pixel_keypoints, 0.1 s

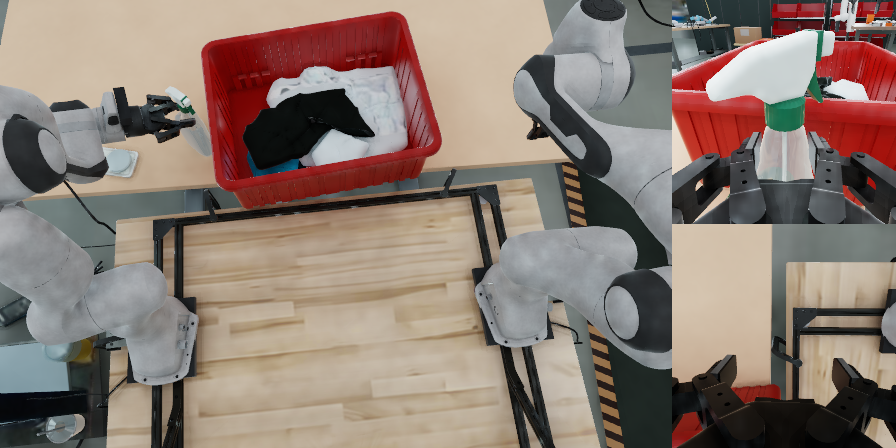R 435 -239 1040, 3 33 94, 7 94 -33, 85. L -389 -285 1190, 91 -22 35, 33 89 -30, 41. Camera 1217, -1 -32 -95

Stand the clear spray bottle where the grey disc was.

L303348499356361494347315505
